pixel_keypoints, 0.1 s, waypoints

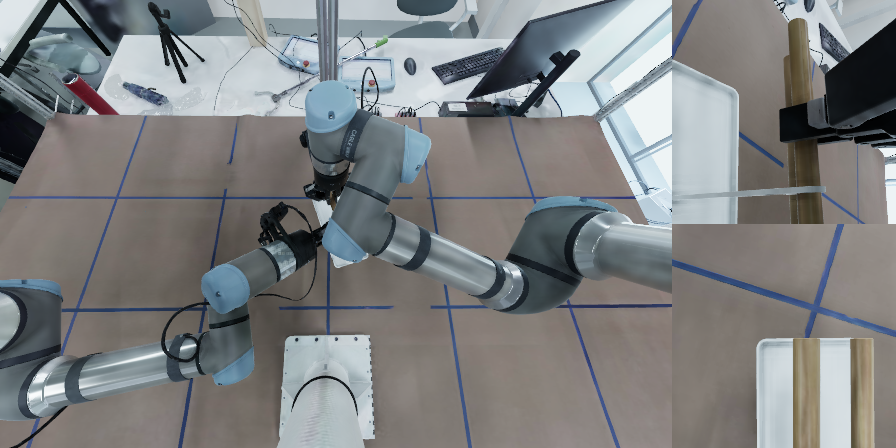R -13 -67 632, -2 35 94, 95 -29 12, 16. L 8 6 601, 65 -34 68, 53 -44 -72, 15. Camera 814, 1 -35 -94

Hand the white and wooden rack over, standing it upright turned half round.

R495426500492464502500461498 L469532501510495482496511519
